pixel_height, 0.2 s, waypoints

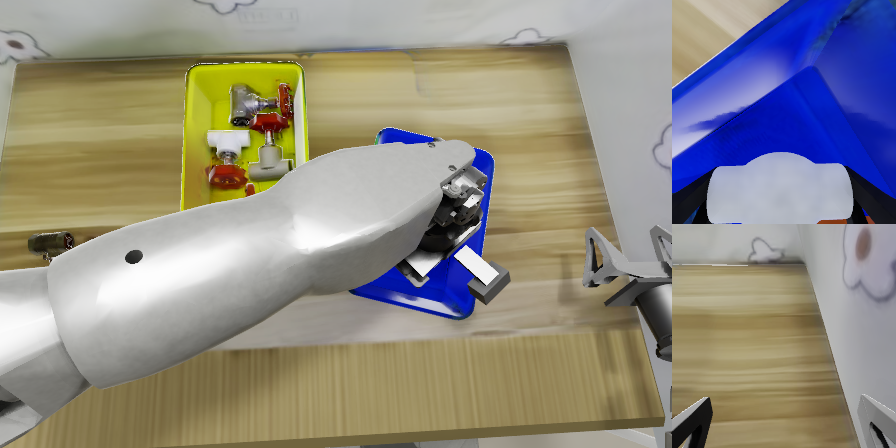R 427 498 115, -2 39 92, 100 -1 3, 89. L 163 549 95, 20 97 -17, -75 4 -66, 73. Camera 605, 5 97 25, 100 -5 0

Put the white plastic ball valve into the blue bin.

L426257046500500500459
